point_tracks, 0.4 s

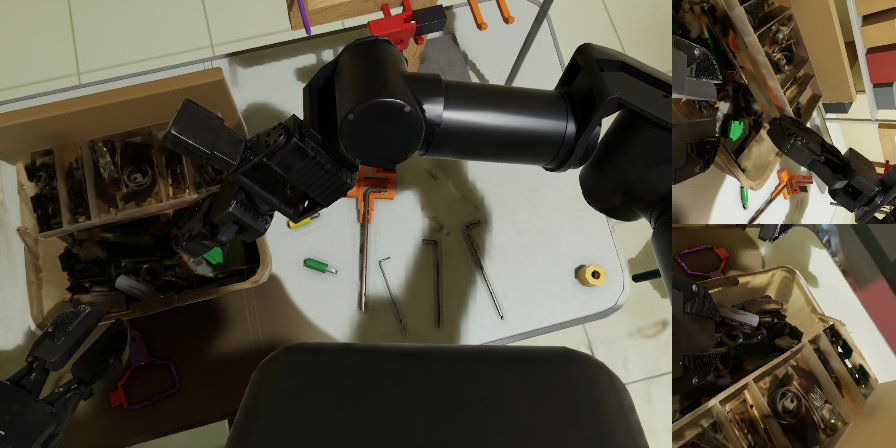R -201 16 677, -71 32 63, 15 -81 57, 0. L -284 123 621, 37 -63 68, 90 42 -10, 18. Camera 780, 0 -23 -97
0: (238.7, 205.2, 0.601)
1: (183.3, 241.9, 0.671)
2: (188.1, 229.6, 0.682)
10: (28.2, 410.8, 0.539)
11: (117.9, 331.0, 0.619)
12: (91.5, 317.6, 0.623)

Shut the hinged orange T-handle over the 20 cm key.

0: (277.7, 183.7, 0.597)
1: (219.2, 222.3, 0.669)
2: (222.2, 209.5, 0.679)
10: (27.7, 410.8, 0.539)
11: (117.7, 331.1, 0.619)
12: (91.1, 317.5, 0.623)
